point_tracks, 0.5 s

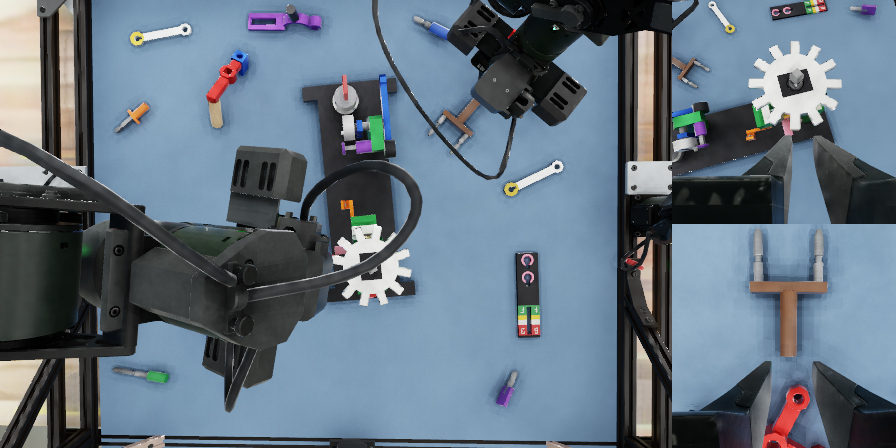R 226 -201 627, -10 13 99, -77 -64 1, 24. L -30 37 414, 53 7 84, -17 99 2, 13. Camera 697, -3 2 -100
0: (536.6, 41.8, 0.509)
1: (502.2, 96.1, 0.627)
2: (479.2, 77.1, 0.627)
10: (208.0, 263.0, 0.312)
11: (302.5, 279.2, 0.414)
12: (308.1, 245.6, 0.413)

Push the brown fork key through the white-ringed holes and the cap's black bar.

0: (532.8, 45.8, 0.517)
1: (500.0, 98.9, 0.635)
2: (476.8, 79.7, 0.636)
10: (207.8, 263.1, 0.312)
11: (302.5, 278.6, 0.414)
12: (308.0, 246.2, 0.413)
